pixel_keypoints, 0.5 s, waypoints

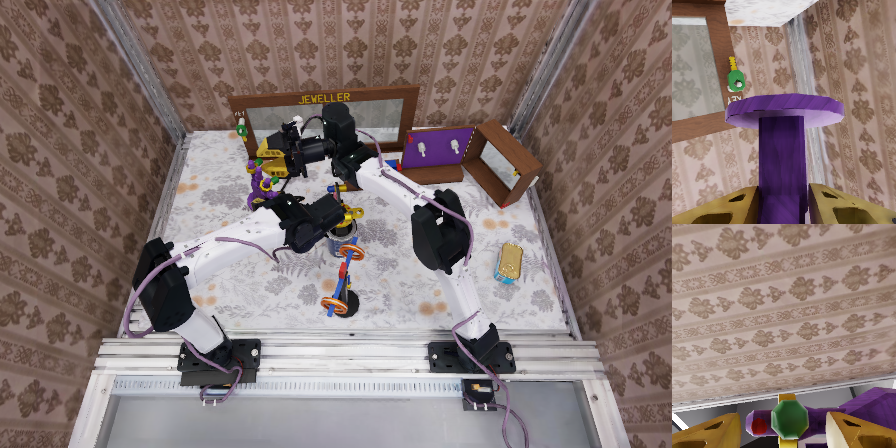R -160 -142 813, -97 23 -10, 8 64 77, 36. L -167 -55 851, -55 -46 70, -83 41 -38, 20. Camera 947, -4 -50 -86

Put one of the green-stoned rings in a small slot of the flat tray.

R476390504421390501428423507 L452500500425467505433462496
